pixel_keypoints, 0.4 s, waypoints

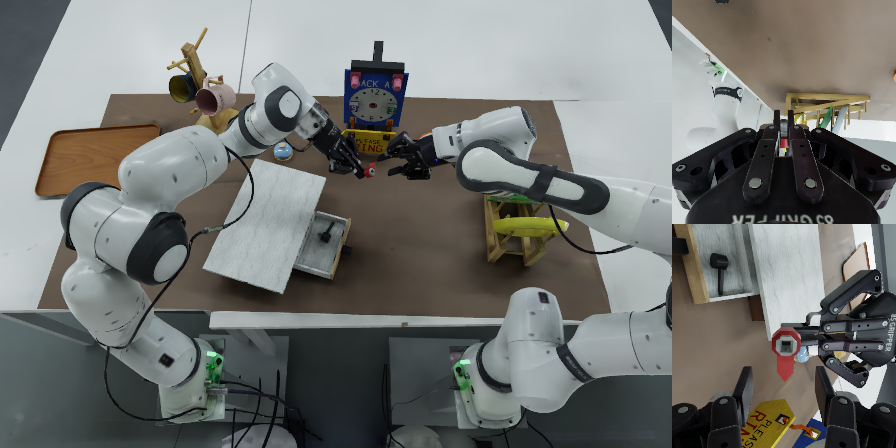R 128 -149 1053, -76 16 64, -57 -63 -52, 48. L 63 -134 1086, 66 61 44, 33 -77 55, 9. Camera 1145, 0 -44 -90

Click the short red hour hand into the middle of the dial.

R593393500556424498544399502 L497372511529415505526422510
